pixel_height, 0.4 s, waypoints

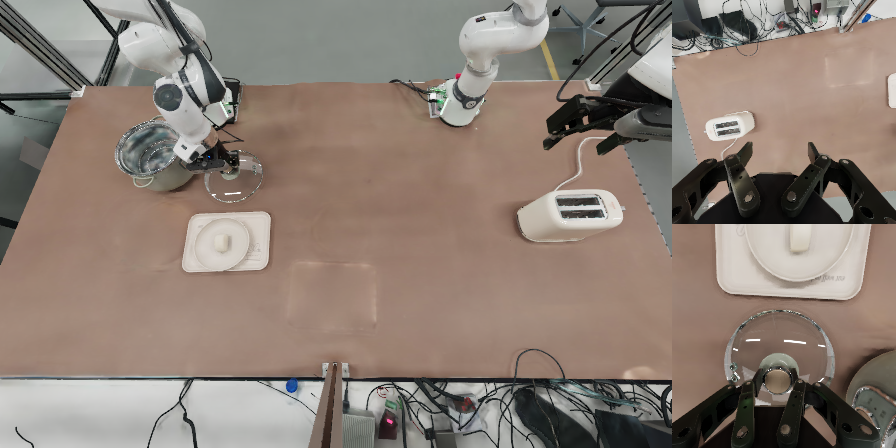R -416 843 518, 1 100 3, -99 1 -14, 46. L 419 419 293, 1 100 -3, -99 1 13, 84. Camera 935, -2 94 34, 100 2 0

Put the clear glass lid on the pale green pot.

R201148216497500501460 L570148515500500500501
